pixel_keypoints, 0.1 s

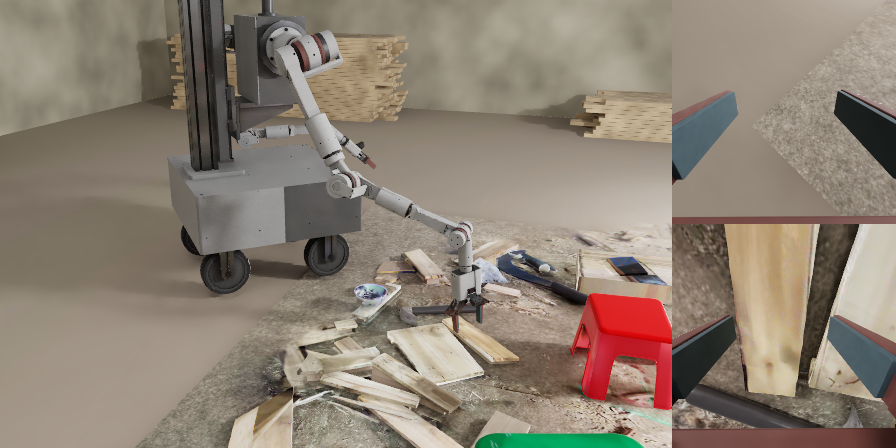R 394 308 1868, 11 93 36, -89 25 -38, 78. L 162 -271 2881, 68 52 51, 39 33 -86, 78. Base. Camera 972, 0 -94 -34

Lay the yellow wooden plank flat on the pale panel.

R632600499648645500619661500 L517390500 B500500500
